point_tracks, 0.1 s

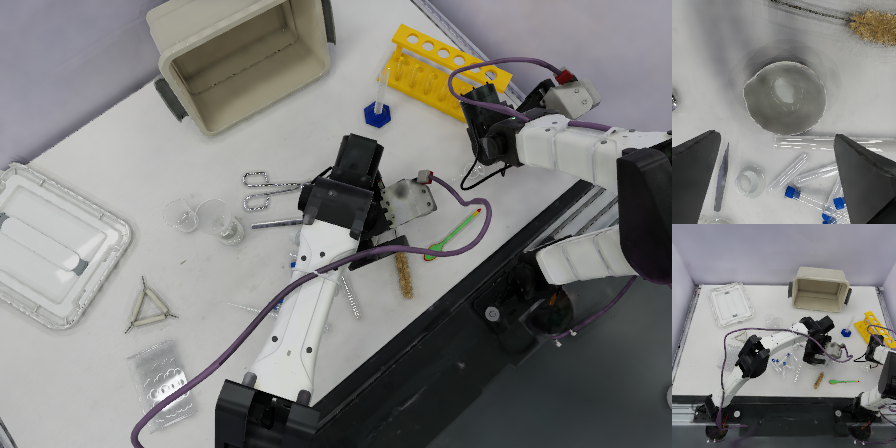R 397 -179 764, 89 -37 28, -44 -87 23, 54. L 32 11 744, 31 9 95, 36 91 -21, 83. Camera 791, -1 -24 -97
0: (507.4, 144.9, 0.731)
1: (571.5, 140.3, 0.756)
2: (548.3, 106.1, 0.773)
10: (332.0, 223.8, 0.630)
11: (365.6, 257.8, 0.733)
12: (343.5, 203.3, 0.754)

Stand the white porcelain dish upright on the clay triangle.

0: (507.4, 144.8, 0.731)
1: (571.7, 140.4, 0.756)
2: (548.2, 105.8, 0.773)
10: (331.1, 226.3, 0.633)
11: (365.4, 261.8, 0.733)
12: (343.7, 207.3, 0.758)
